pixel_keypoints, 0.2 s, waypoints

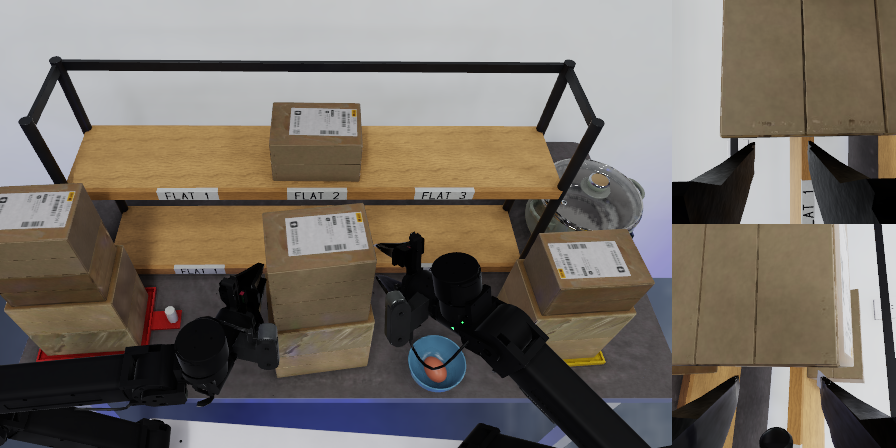R 77 64 881, -59 -36 72, -4 -88 -47, 59. L -123 83 851, 33 -70 64, -2 67 74, 38. Camera 1084, 2 -61 -79

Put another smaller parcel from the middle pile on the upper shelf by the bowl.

R589610494529602484528536481 L401675500446604497444568493
